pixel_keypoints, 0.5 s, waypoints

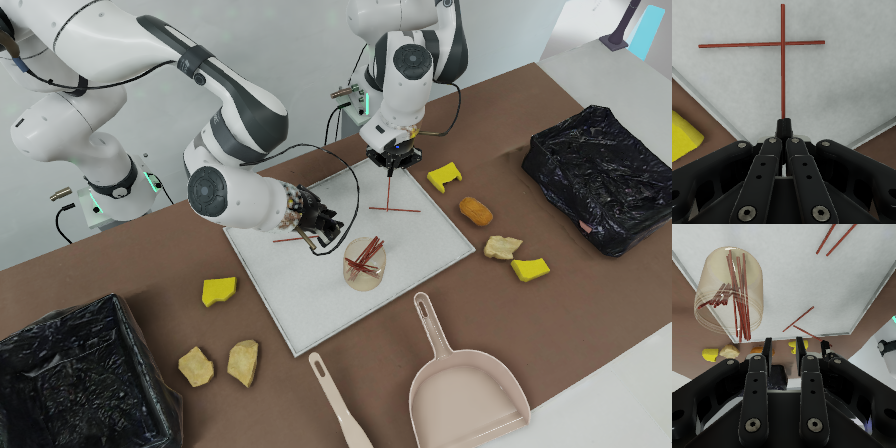R -4 -7 930, 50 12 86, -49 -78 39, 27. L 131 -128 1119, -1 46 89, -99 -10 4, 2. Camera 961, 0 -52 -85

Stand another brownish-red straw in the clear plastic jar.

R437461537471503533465478532 L587377366558422375563419382
